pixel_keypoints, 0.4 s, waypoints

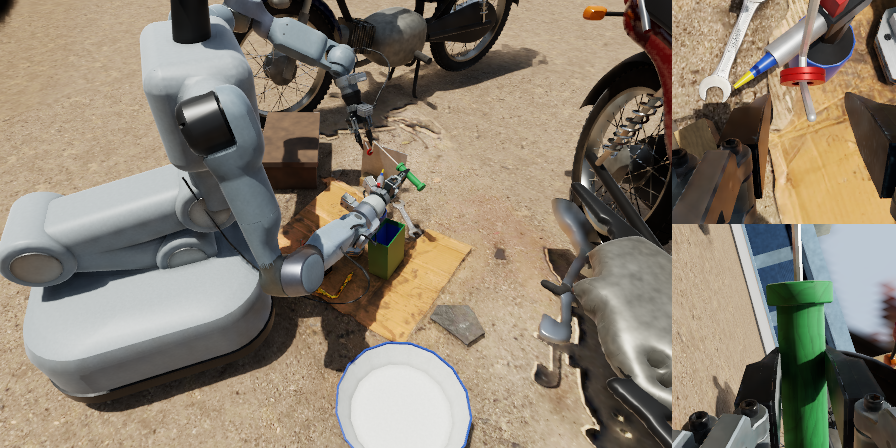R 230 -166 1314, 64 -62 44, 7 -53 -84, 22. L 109 -281 1434, 31 91 29, -81 41 -41, 37. Camera 1109, 0 -71 -71

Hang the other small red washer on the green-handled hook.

R548457500570427493570421507 L517325498520380496534370499
